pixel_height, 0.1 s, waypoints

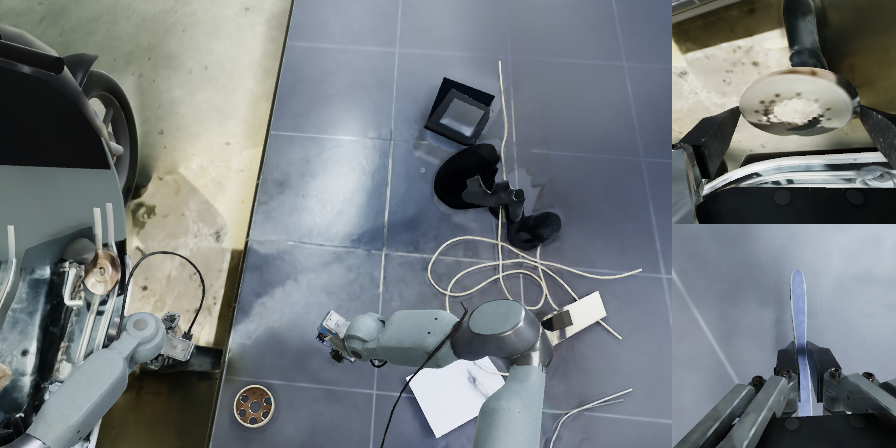R -27 1432 346, -24 96 15, 54 1 84, 10. L -444 1329 342, -13 97 23, -32 17 -93, 91. Camera 1670, -2 89 45, 100 2 0

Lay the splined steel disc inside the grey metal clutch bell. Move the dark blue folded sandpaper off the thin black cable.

R332335226501500499493 L190357315495518502493
